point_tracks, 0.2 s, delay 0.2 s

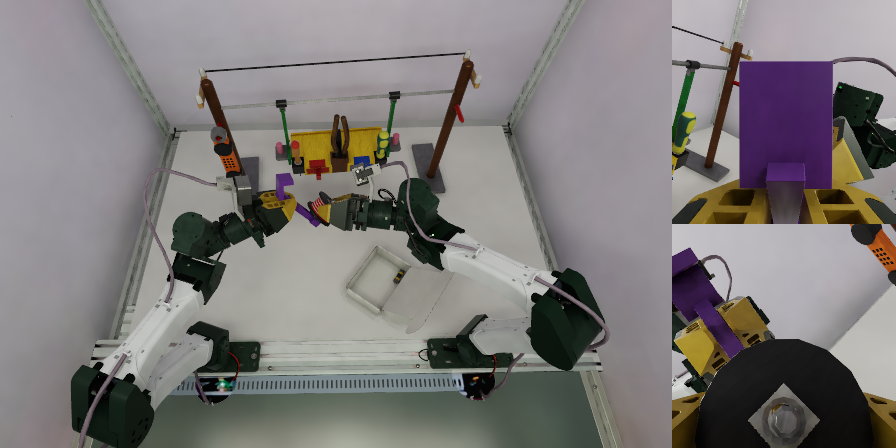R -20 -33 762, -98 -13 12, 14 -19 97, 63. L -91 -43 722, 90 -44 2, 32 62 -72, 12. Camera 950, -1 -50 -87
0: (385.1, 215.3, 0.748)
1: (322.9, 211.3, 0.721)
2: (329.7, 205.0, 0.802)
10: (233.4, 229.1, 0.719)
11: (291.3, 206.5, 0.711)
12: (287.4, 197.0, 0.733)

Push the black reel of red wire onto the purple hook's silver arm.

0: (381.3, 216.7, 0.753)
1: (321.2, 211.8, 0.745)
2: (324.5, 208.3, 0.786)
10: (233.3, 229.4, 0.720)
11: (290.6, 205.4, 0.717)
12: (288.2, 199.5, 0.732)
